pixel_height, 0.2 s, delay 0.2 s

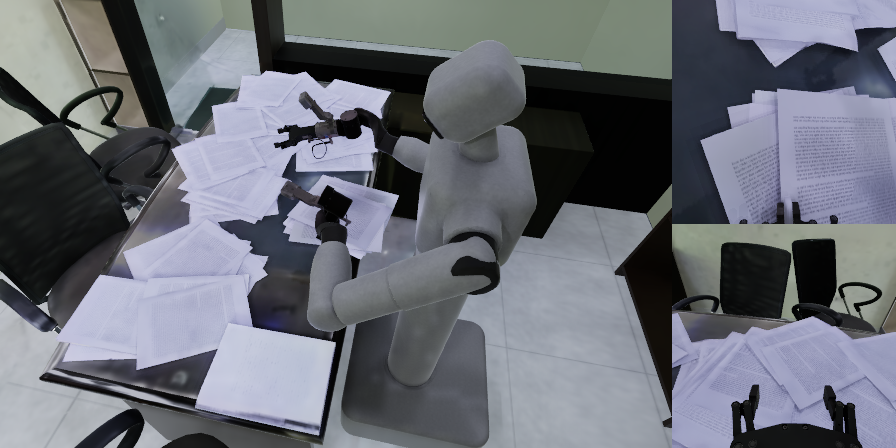R -188 839 1161, -97 25 7, 6 -4 100, 71. L -28 971 859, -14 89 44, 46 -34 82, 9. Camera 1005, 1 74 67, 100 -1 0

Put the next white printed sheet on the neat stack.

R280138166500500500500 L322227051500500500491
